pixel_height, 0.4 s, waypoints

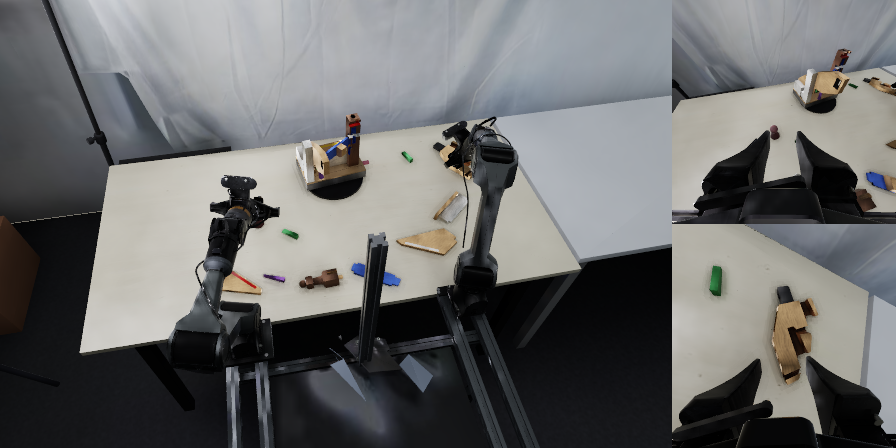R 415 1067 1141, 0 86 51, 84 -28 47, 56. L -212 882 788, 5 52 85, 100 4 -8, 31. Camera 1146, 0 78 63, 100 0 0

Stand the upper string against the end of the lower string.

R478164066485466530501 L252203263499500498501
